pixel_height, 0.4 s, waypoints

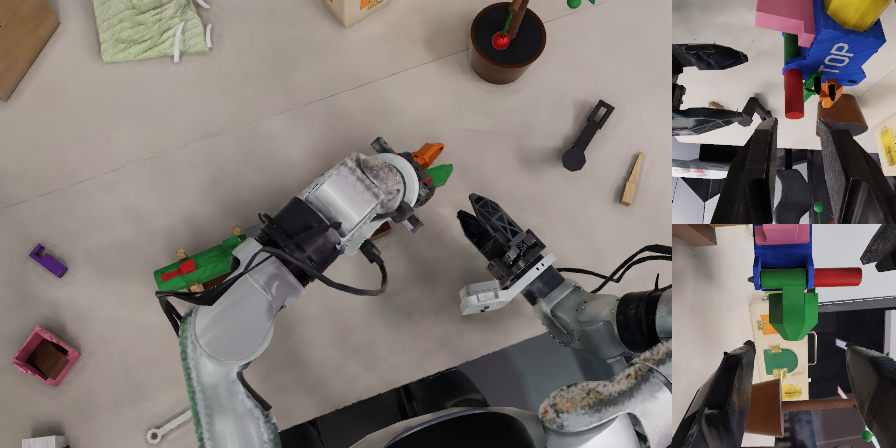R 163 850 281, -65 -1 76, 5 -100 2, 50. L 90 788 294, 43 82 37, -63 -2 78, 21. Camera 940, 0 96 30, 100 0 0

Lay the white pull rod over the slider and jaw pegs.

R473210090 L413183170499501500499
